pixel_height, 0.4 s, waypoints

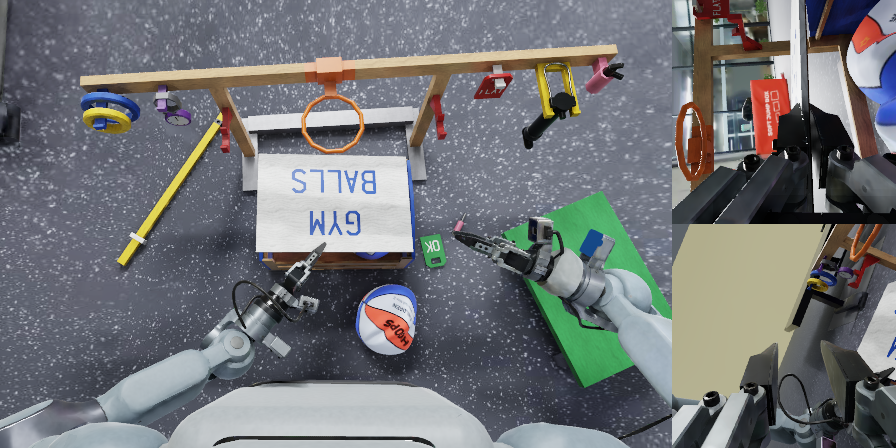R 210 771 165, -94 -9 34, 7 90 42, 30. L -35 980 188, 62 11 78, -10 99 -6, 5. Camera 1213, -1 97 24, 100 1 0

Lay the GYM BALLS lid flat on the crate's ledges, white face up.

R460237442500500500500 L325250197500500500495
